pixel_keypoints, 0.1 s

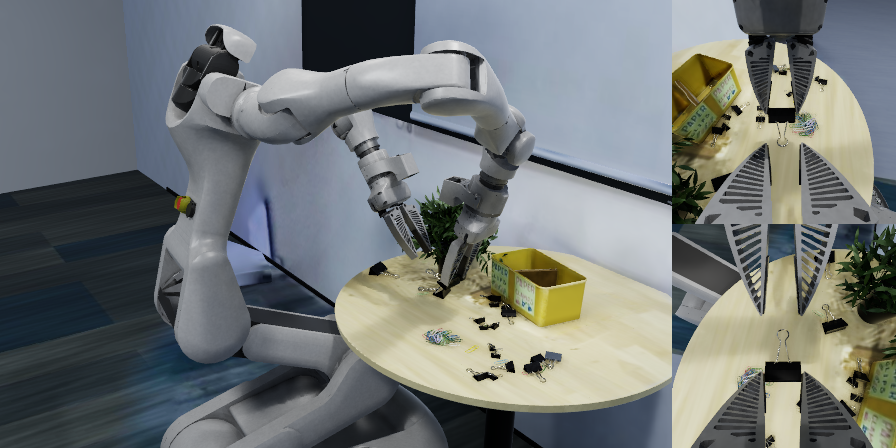R 256 109 1720, -23 81 54, 69 -26 68, 48. L 184 57 1770, 44 89 -12, -69 25 -68, 39. Base. Camera 819, 0 -94 -34

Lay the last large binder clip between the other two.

R635509500609582501625569498 L558467500573544499591532501 B500500500
